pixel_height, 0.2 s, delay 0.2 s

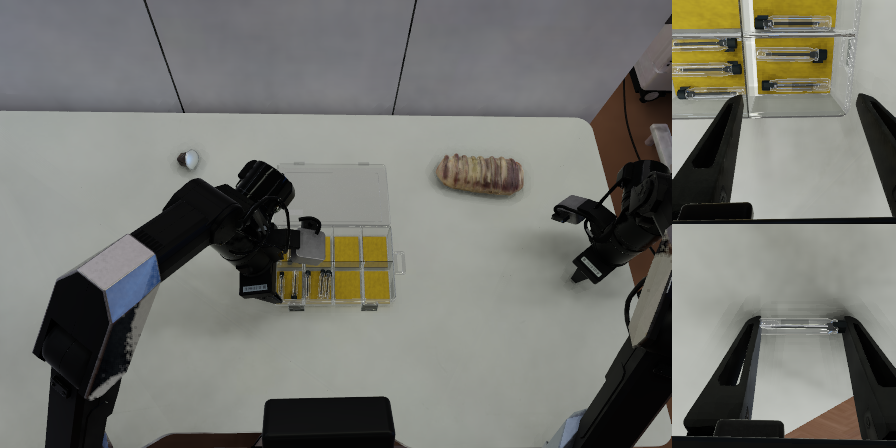R 452 838 328, 0 100 0, 79 0 61, 49. L -62 792 291, 31 95 0, 1 0 -100, 69. Camera 850, 3 90 43, 100 -4 0

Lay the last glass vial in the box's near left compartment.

R587266027500500500491 L274274069500500501501
